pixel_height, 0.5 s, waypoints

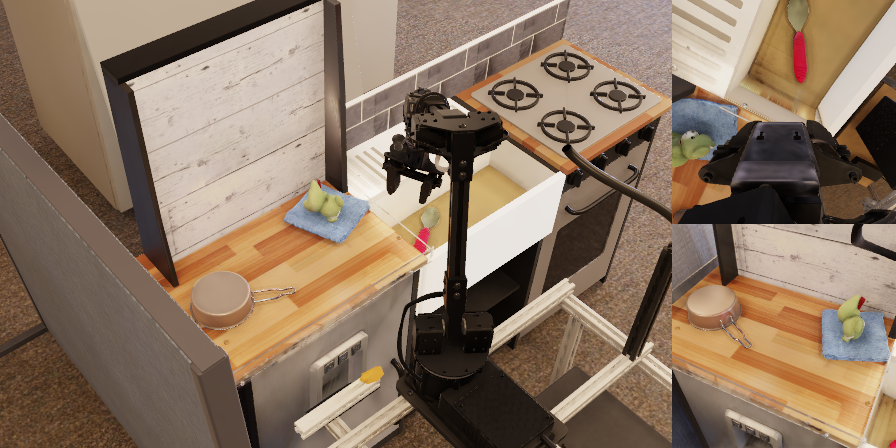R 118 931 1010, -10 99 -7, 92 7 -39, 40. Camera 1134, 0 71 71, 100 0 0

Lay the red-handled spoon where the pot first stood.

R423202150511491489501
